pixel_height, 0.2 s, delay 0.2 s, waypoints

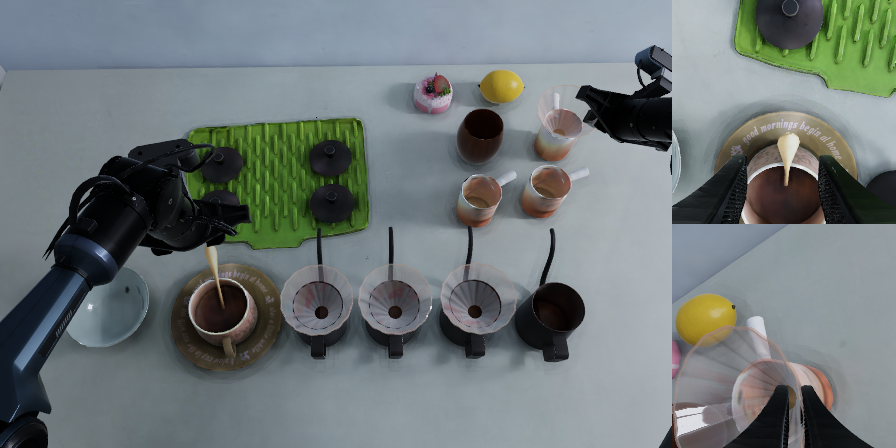R 373 759 553, -22 77 60, 84 46 -28, 6. L -218 700 332, -4 97 23, 98 0 18, 41. Camera 862, -4 90 44, 100 4 0

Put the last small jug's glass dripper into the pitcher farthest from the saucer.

R606104142499498499494 L197237162500500500499
